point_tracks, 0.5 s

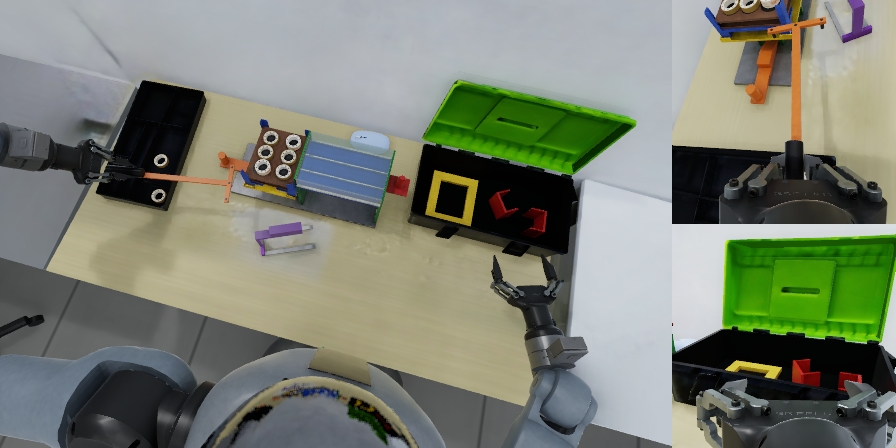R 403 68 852, -2 -84 55, 100 -2 1, 103. L -459 -118 870, 47 8 88, -9 99 -4, 21. Camera 948, 0 -31 -95
0: (533.9, 306.2, 0.787)
1: (489.8, 255.2, 0.852)
2: (545.1, 254.0, 0.853)
10: (77.0, 160.1, 0.765)
11: (132.4, 181.0, 0.869)
12: (134.4, 162.9, 0.871)

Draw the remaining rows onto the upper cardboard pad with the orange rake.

10: (85.9, 187.2, 0.800)
11: (140.3, 199.2, 0.902)
12: (141.1, 190.7, 0.902)
